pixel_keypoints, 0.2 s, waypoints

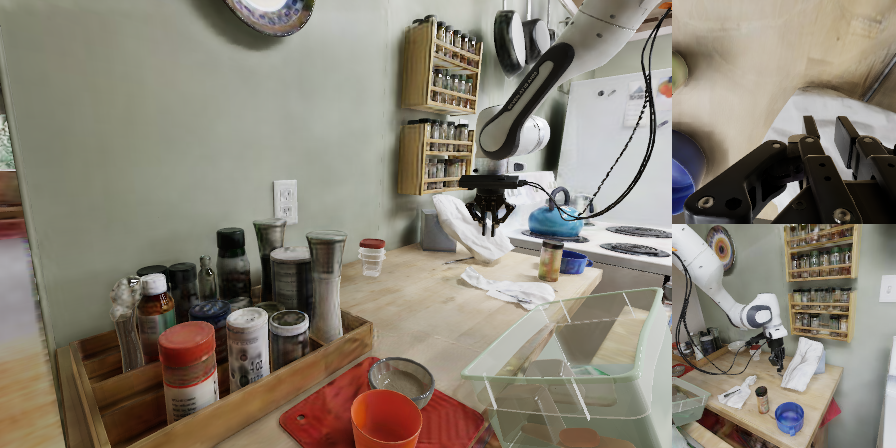R 449 23 958, 8 97 25, -78 -10 62, 20. Camera 310, 1 -98 -19

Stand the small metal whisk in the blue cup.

R638450513647512506630508517
